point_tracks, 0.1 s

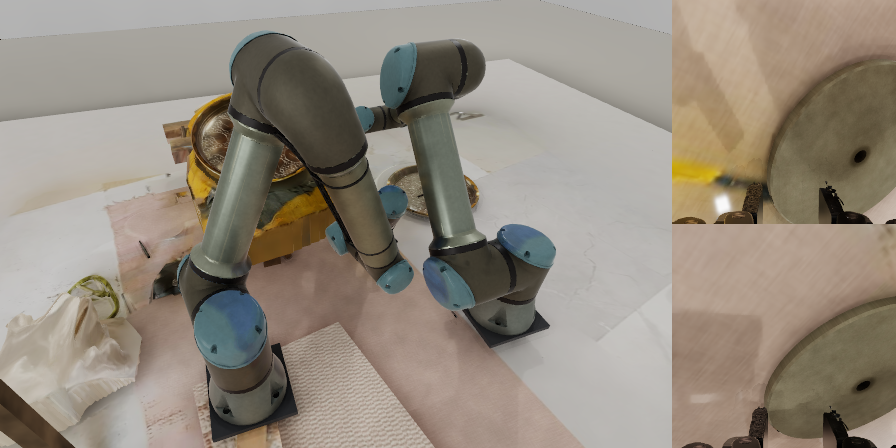R 7 -37 1244, -10 99 -5, 83 6 -55, 35. L 109 35 1154, -5 27 96, -73 -67 15, 35. Camera 810, 0 -77 -64
0: (341.9, 175.8, 1.250)
1: (331.0, 212.3, 1.259)
2: (345.2, 212.9, 1.229)
10: (378.8, 224.8, 1.038)
11: (365.9, 229.4, 1.158)
12: (379.5, 241.8, 1.149)

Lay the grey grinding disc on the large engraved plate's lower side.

0: (341.0, 176.9, 1.251)
1: (330.1, 213.3, 1.259)
2: (344.3, 214.1, 1.229)
10: (379.1, 224.7, 1.047)
11: (364.3, 229.7, 1.165)
12: (378.4, 241.4, 1.159)
